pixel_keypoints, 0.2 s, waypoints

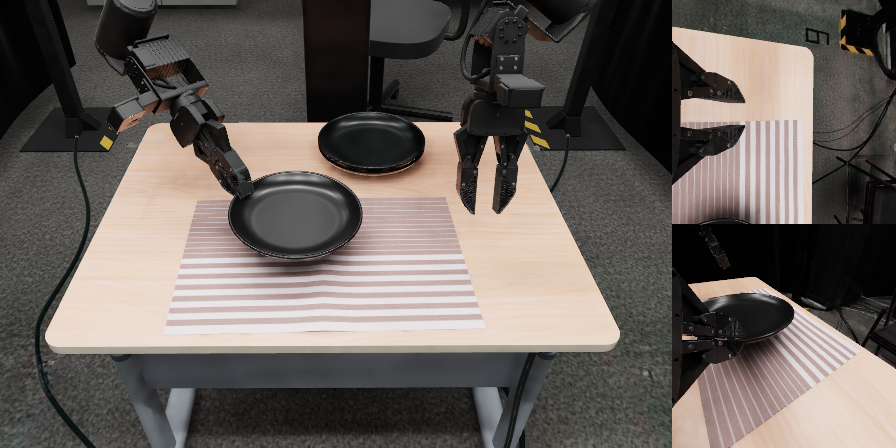R -155 -54 890, 56 83 2, -56 37 74, 4. L 220 -28 811, 1 94 34, -100 1 -2, 34. Camera 607, 0 -76 -65

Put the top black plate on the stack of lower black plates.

R370330503416415501411423497 L654351500630472500663471500
